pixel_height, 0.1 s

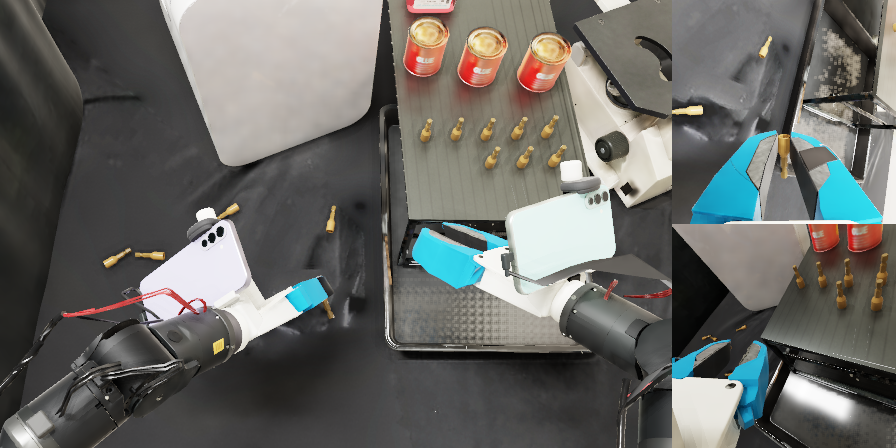R 133 674 276, -52 56 64, 85 41 34, 26. L -13 741 227, 47 75 46, 75 -62 23, 11. Camera 886, 1 92 40, 100 -2 0

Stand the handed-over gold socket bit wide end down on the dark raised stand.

R410255208496492511501 L321284158470451463490
